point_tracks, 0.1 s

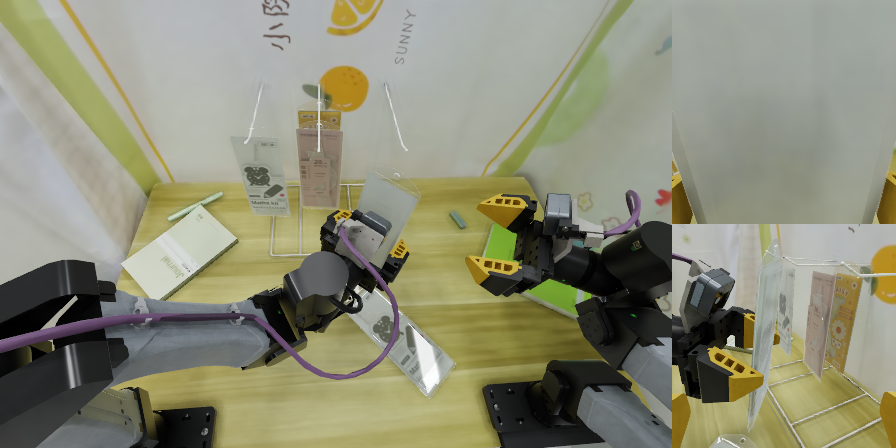R 215 13 456, -92 -36 18, 40 -77 50, 93. L 66 12 520, 55 -62 56, 82 51 -25, 84. Camera 620, 3 -56 -83
0: (565.7, 263.4, 0.435)
1: (474.2, 264.5, 0.428)
2: (486.6, 204.7, 0.484)
10: (335.6, 282.3, 0.453)
11: (401.6, 247.1, 0.507)
12: (349.2, 215.3, 0.533)

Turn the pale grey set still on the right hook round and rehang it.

0: (543.3, 263.9, 0.433)
1: (453.6, 271.1, 0.419)
2: (463.5, 207.0, 0.475)
10: (325.9, 282.4, 0.454)
11: (395.1, 252.0, 0.501)
12: (355.5, 220.4, 0.527)
